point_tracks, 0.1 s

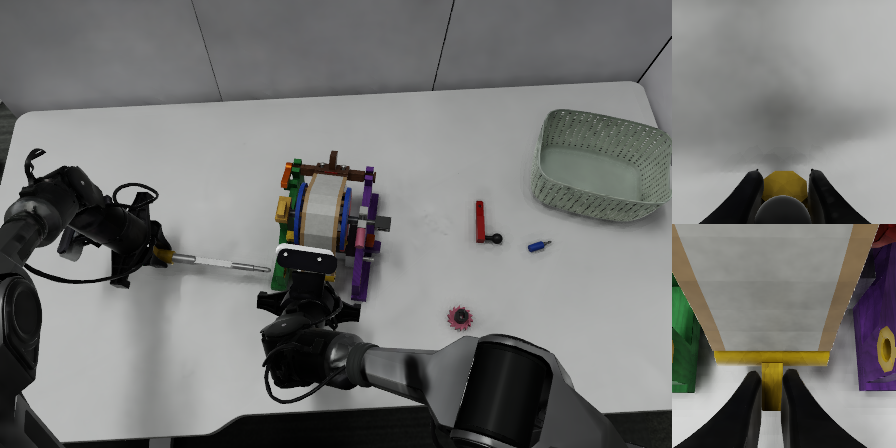R -31 99 850, 10 -21 97, 99 12 -7, 9. L -277 49 881, 28 39 88, 14 -92 37, 20. Camera 861, -2 -43 -90
0: (303.2, 319.0, 0.734)
1: (305.9, 287.9, 0.851)
2: (324.8, 290.5, 0.849)
10: (110.8, 225.3, 0.776)
11: (162.2, 243.4, 0.888)
12: (155.7, 267.3, 0.874)

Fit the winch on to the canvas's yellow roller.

0: (304.1, 320.5, 0.731)
1: (309.8, 290.0, 0.849)
2: (322.9, 291.6, 0.847)
10: (111.9, 223.9, 0.775)
11: (161.7, 248.4, 0.884)
12: (158.4, 260.4, 0.876)
